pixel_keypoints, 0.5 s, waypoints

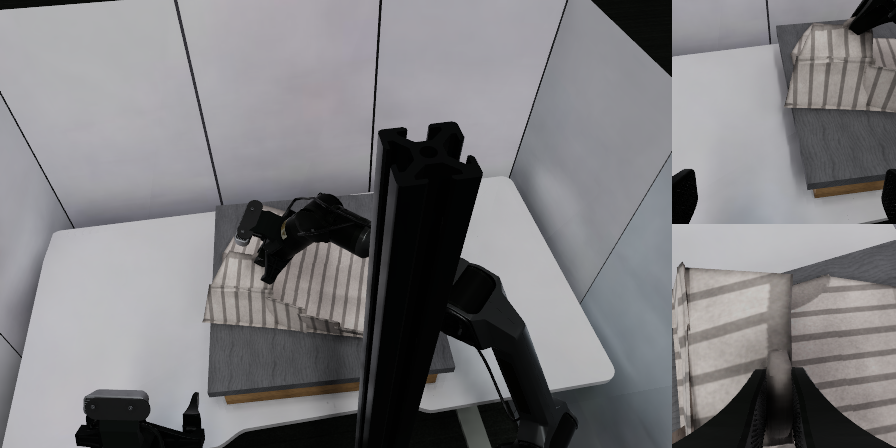R -138 62 1042, -52 34 78, 24 -82 52, 12. L -256 254 792, 1 -36 93, 100 3 0, 99. Camera 1049, 0 -66 -75

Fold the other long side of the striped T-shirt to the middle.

R462512557433546558436534551 L292857500
